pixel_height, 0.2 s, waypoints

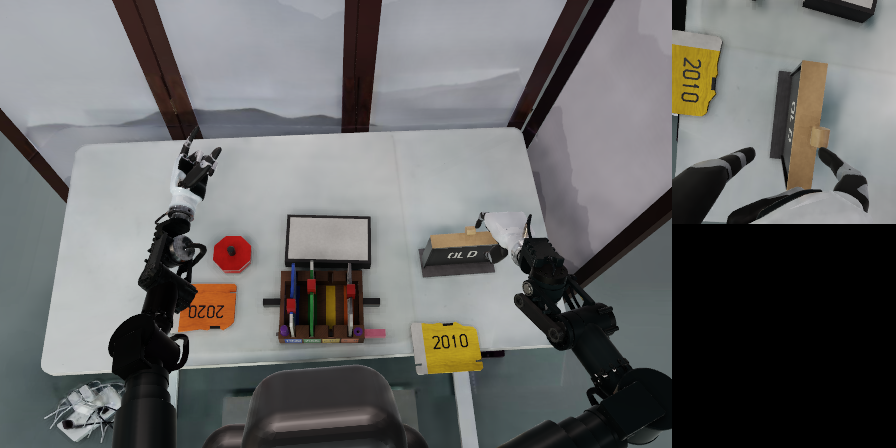R 324 1081 481, -27 96 3, -19 -8 98, 53, tips -33 120 188, -38 187 193, -34 130 137, -57 132 135, -75 133 133. L -259 1005 675, 44 -68 58, -51 35 79, 92, tips 55 103 187, 57 208 184, 48 129 136, 70 131 131, 89 132 128. Camera 1275, 2 90 43, 100 -2 0

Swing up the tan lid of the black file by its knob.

R481232187499513510499t500500500i500500500
